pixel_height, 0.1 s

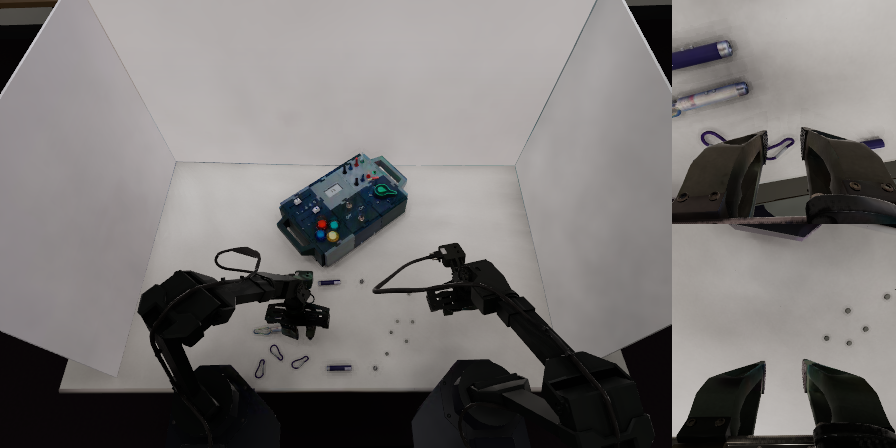R 256 927 323, 1 100 0, -98 1 -18, 29. L -103 1031 290, 7 97 -23, 99 -10 -13, 27. Camera 1078, -2 86 51, 100 2 0

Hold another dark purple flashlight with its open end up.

R454308151500500500501 L310336052500480508501
